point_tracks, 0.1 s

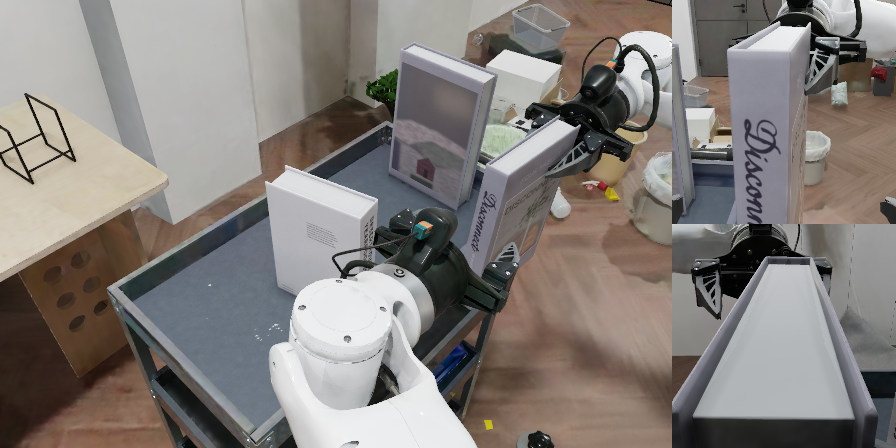R 259 -75 702, -72 58 -39, -69 -49 54, 31. L 154 12 614, 64 -37 67, 76 43 -48, 77. Camera 678, 0 -74 -67
0: (588.5, 117.8, 0.748)
1: (556.0, 173.8, 0.688)
2: (520.8, 156.8, 0.715)
10: (416.0, 282.3, 0.533)
11: (513.7, 254.8, 0.591)
12: (436.9, 216.2, 0.637)

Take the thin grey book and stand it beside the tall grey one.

0: (595.1, 109.0, 0.759)
1: (538.5, 151.6, 0.718)
2: (526.8, 144.4, 0.731)
10: (415.7, 294.3, 0.528)
11: (505.7, 257.6, 0.594)
12: (425.1, 223.6, 0.635)
